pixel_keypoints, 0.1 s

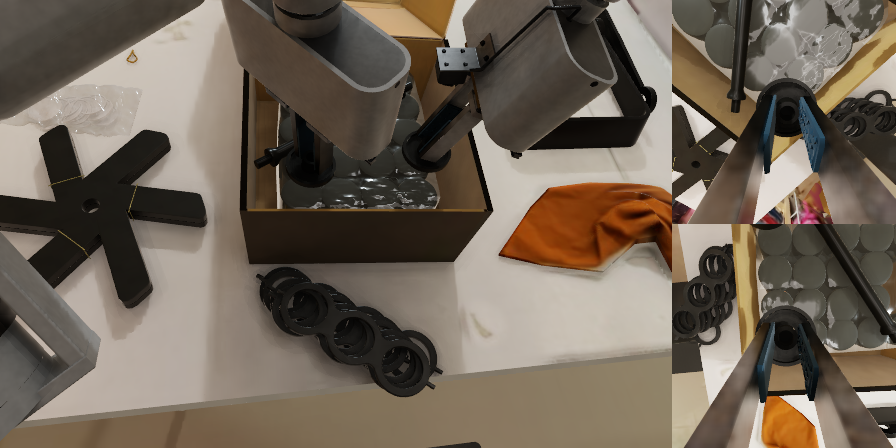R 100 -87 524, -42 45 78, -2 -87 49, 18. L -23 -72 510, -2 40 91, 72 64 -27, 17. Camera 580, 12 -49 -86

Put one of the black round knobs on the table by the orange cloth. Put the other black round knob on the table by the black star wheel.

R677251500597387508595364492 L475259480485395489471376480
